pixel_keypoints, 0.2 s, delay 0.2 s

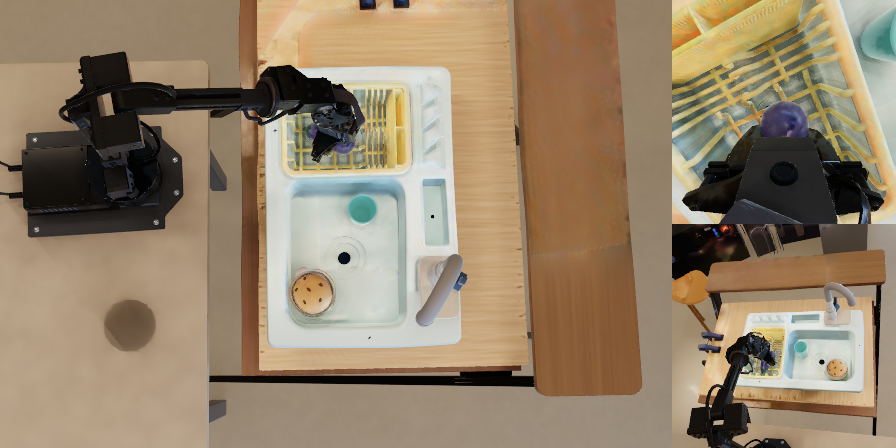R -5 -125 1227, 10 20 97, -41 90 -14, 35. Camera 1229, 0 -16 -99

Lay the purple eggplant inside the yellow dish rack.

R487327500508333502486404499
